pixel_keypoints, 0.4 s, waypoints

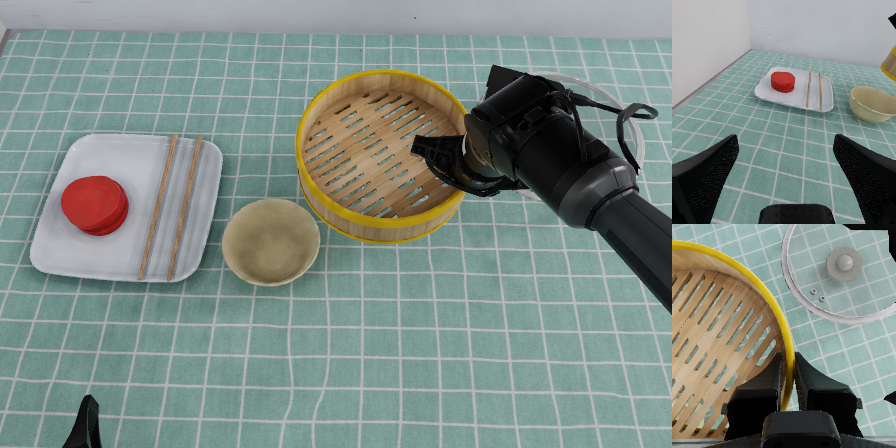R 160 -61 651, 11 7 99, 94 31 -12, 11. L -299 195 536, -11 -63 77, 98 -18 0, 100. Camera 683, 0 -48 -88

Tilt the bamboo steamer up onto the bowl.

R627455422603464436620471439 L157914500
